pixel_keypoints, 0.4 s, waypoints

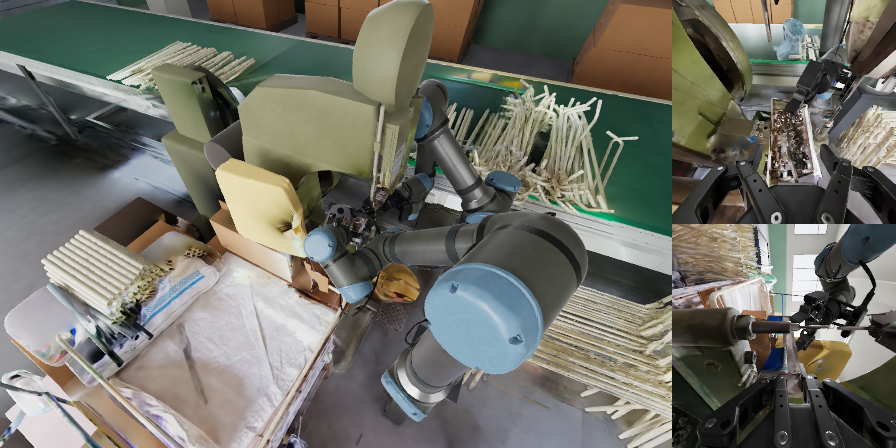R 72 -26 1026, -82 43 -37, 0 -65 -76, 20. L 40 23 980, 27 -9 96, 93 27 -24, 87. Camera 984, 0 -65 -76

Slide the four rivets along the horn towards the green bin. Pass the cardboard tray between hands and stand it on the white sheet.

R547468500520491493521486507 L504518504522514510503506499
